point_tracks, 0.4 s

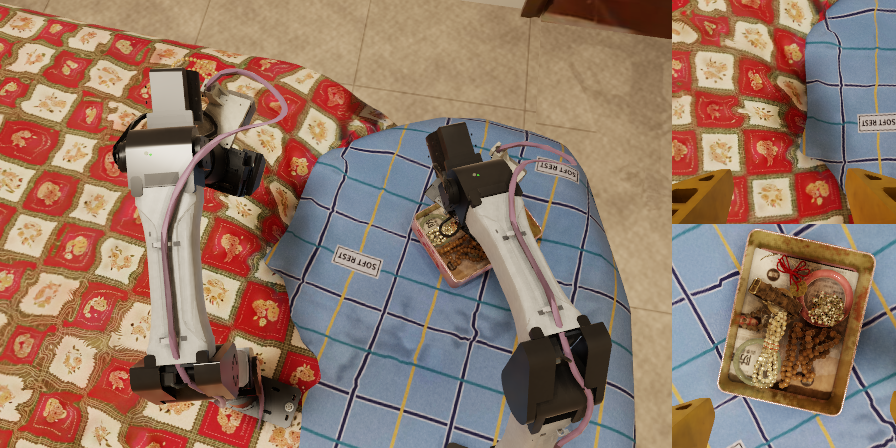R 228 -19 966, 30 9 95, 70 65 -29, 93. L -153 -88 848, 17 -7 98, 94 31 -14, 58. Camera 1070, 0 -39 -92
0: (466.6, 203.4, 0.852)
1: (447.3, 190.9, 0.983)
2: (500.0, 234.8, 0.950)
10: (197.4, 160.6, 0.730)
11: (255.4, 171.5, 0.843)
12: (206.3, 155.6, 0.854)

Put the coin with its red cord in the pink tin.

0: (469.8, 205.4, 0.846)
1: (450.1, 192.0, 0.976)
2: (503.4, 237.0, 0.943)
10: (197.5, 160.7, 0.730)
11: (255.3, 171.4, 0.843)
12: (206.4, 155.7, 0.854)
